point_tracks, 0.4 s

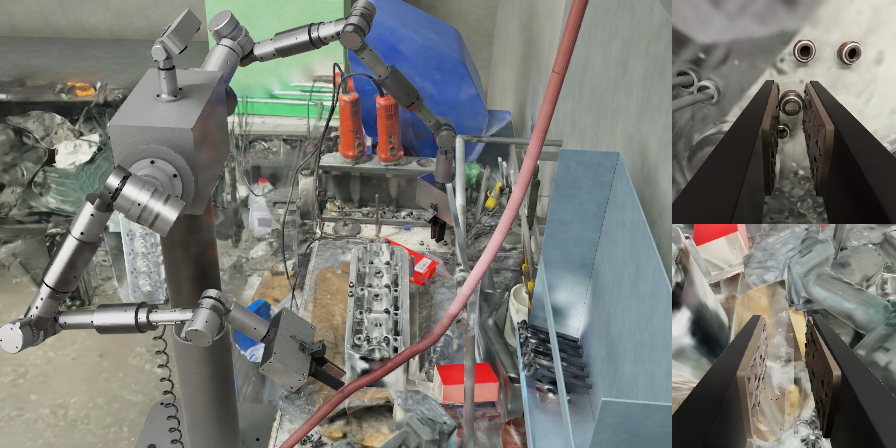R 1 308 1577, 78 55 30, -10 58 -81, 19. L 281 32 2188, 0 83 56, -60 -45 66, 12. Camera 1301, 0 -83 -56
0: (288.5, 348.2, 1.542)
1: (337.5, 371.2, 1.593)
2: (335.6, 385.7, 1.562)
10: (441.0, 198.8, 2.121)
11: (433.7, 233.0, 2.198)
12: (441.6, 238.2, 2.177)

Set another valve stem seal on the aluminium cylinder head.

0: (288.4, 348.3, 1.542)
1: (337.5, 371.3, 1.593)
2: (335.5, 385.9, 1.561)
10: (438.4, 193.2, 2.085)
11: (431.7, 228.4, 2.162)
12: (437.9, 232.9, 2.144)
